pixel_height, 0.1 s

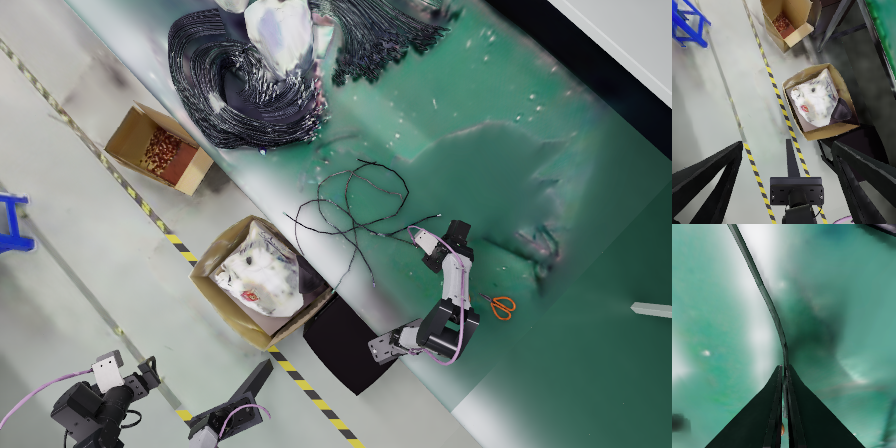R 327 1204 55, 0 100 2, 71 -1 71, 4. L -508 935 -240, -17 89 41, 92 -1 40, 90. Camera 1235, 0 99 14, 100 0 0

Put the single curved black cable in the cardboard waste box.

R440261093508497496496 L134369300
